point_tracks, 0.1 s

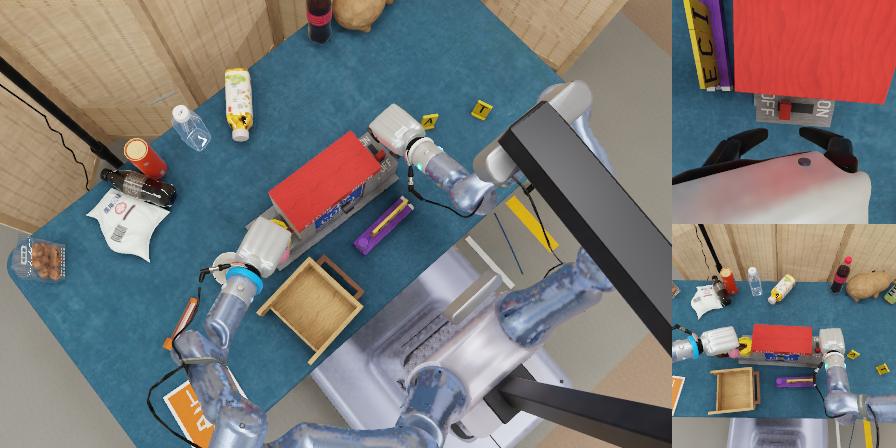R 112 -178 1210, -1 21 98, -69 -71 15, 32, tips -2 74 130, 0 128 137, -11 89 83, -29 88 80, -49 93 78. L -119 60 1117, 18 22 96, 40 -91 14, 42, tips 8 63 135, 10 126 142, 16 85 84, 33 86 78, 51 92 73. Camera 1292, 1 -22 -98
0: (390.7, 125.0, 1.093)
1: (393.2, 153.7, 1.206)
2: (377.1, 138.1, 1.214)
3: (-0.002, 0.074, 0.130)
4: (0.000, 0.128, 0.137)
5: (-0.011, 0.089, 0.083)
6: (-0.029, 0.088, 0.080)
7: (-0.049, 0.093, 0.078)
10: (261.1, 241.2, 1.002)
11: (285.3, 238.9, 1.121)
12: (273.2, 265.6, 1.112)
13: (0.008, 0.063, 0.135)
14: (0.010, 0.126, 0.142)
15: (0.016, 0.085, 0.084)
16: (0.033, 0.086, 0.078)
17: (0.051, 0.092, 0.073)

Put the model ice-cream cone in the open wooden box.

0: (390.8, 125.1, 1.093)
1: (392.8, 153.3, 1.207)
2: (377.6, 138.5, 1.214)
10: (272.8, 256.0, 0.997)
11: (287.8, 255.4, 1.117)
12: (278.5, 272.2, 1.112)
